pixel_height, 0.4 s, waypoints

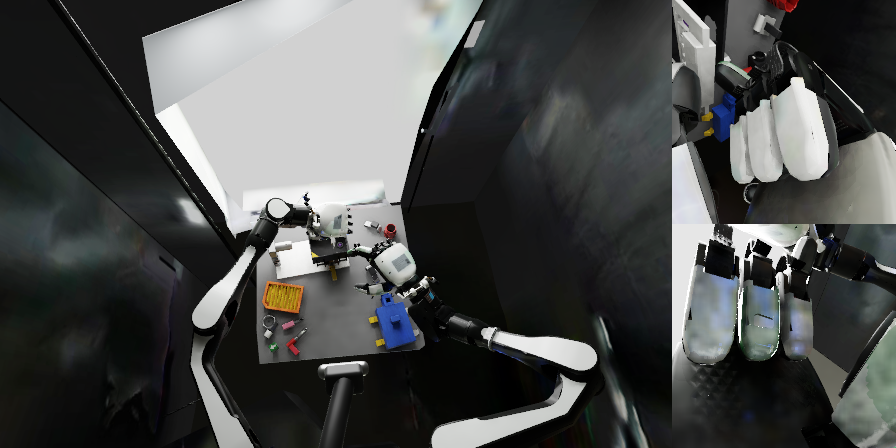R 34 960 327, -98 17 -11, 18 46 -87, 69, tips 45 116 73, 50 24 82, 23 78 2, 36 76 -13, 48 75 -28. L -33 1045 463, 11 95 -29, 98 -5 19, 11, tips 30 -94 63, 34 -60 67, 9 -85 -1, 27 -83 -16, 40 -82 -29. Camera 1189, -2 90 43, 100 2 0

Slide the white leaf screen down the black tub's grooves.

R356264213453504521506t500500500i500501500 L332234143500500500489t500500500i500500500
